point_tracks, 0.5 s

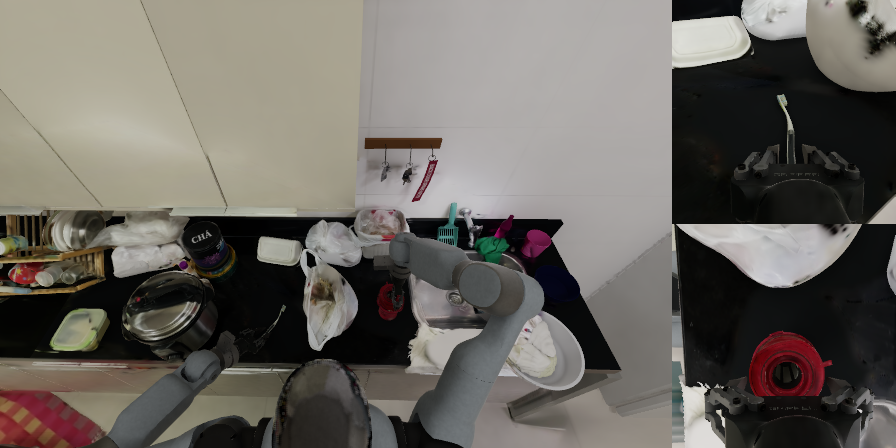R 212 268 1133, 2 65 76, 5 -76 65, 102. L -263 407 1170, 45 -7 89, 82 42 -38, 32. Camera 1164, -2 -65 -76
0: (397.7, 280.0, 1.043)
1: (394.9, 312.4, 1.094)
2: (392.4, 282.3, 1.173)
10: (244.3, 344.3, 1.063)
11: (271.9, 334.8, 1.160)
12: (261.9, 327.3, 1.180)

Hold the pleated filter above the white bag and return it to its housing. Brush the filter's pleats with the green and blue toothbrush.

0: (395.4, 281.3, 1.048)
1: (392.2, 308.0, 1.113)
2: (390.5, 287.9, 1.165)
10: (244.7, 344.9, 1.067)
11: (269.1, 333.3, 1.171)
12: (265.2, 330.4, 1.178)
